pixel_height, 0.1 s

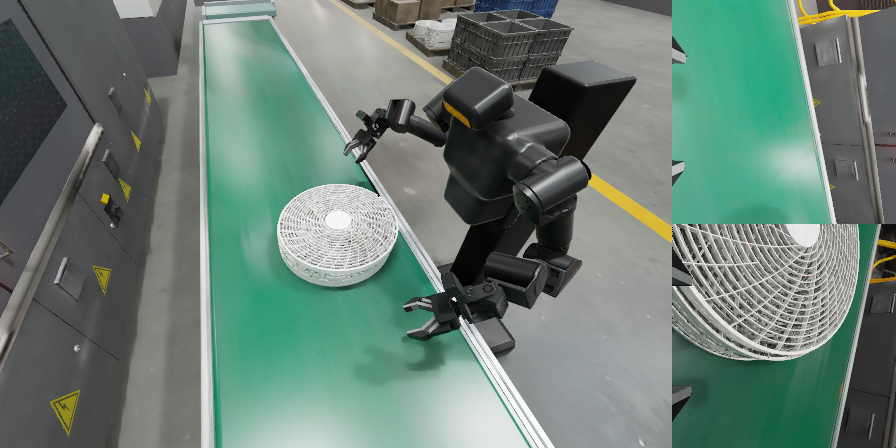R 62 752 1122, -63 61 -48, -62 -2 78, 67. L 187 754 370, -86 51 -1, 2 5 100, 67. Camera 973, 0 72 69, 100 0 0

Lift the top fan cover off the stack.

R350158219500503500467 L410319207495506505493
